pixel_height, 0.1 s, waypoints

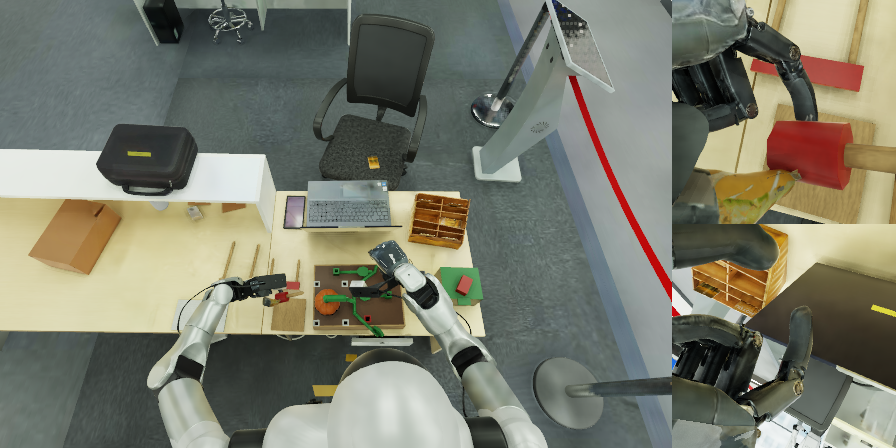R 122 1040 400, -6 95 31, -55 -29 78, 29, tips 27 108 126, 18 144 135, 2 107 74, -20 110 78, -39 109 74. L -198 1147 319, 55 67 -50, -7 -56 -83, 30, tips 55 -112 115, 59 -149 129, 28 -105 68, 7 -114 72, -12 -119 68. Camera 1291, -1 89 46, 100 1 0

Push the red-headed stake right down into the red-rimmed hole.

R362274271512485498499m500500500r500500500 L300294165481498488470t500500500i500500500
